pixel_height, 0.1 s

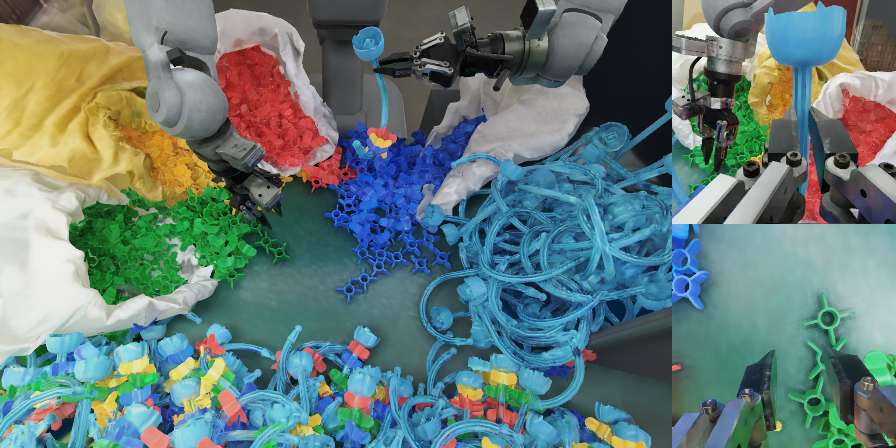R -125 661 340, 27 96 -11, -55 6 -83, 33. L 71 416 493, -100 9 -5, -5 -6 100, 10. Camera 757, 0 89 45, 100 0 0

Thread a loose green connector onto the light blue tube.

R268225080500501504501 L379067341500500500490
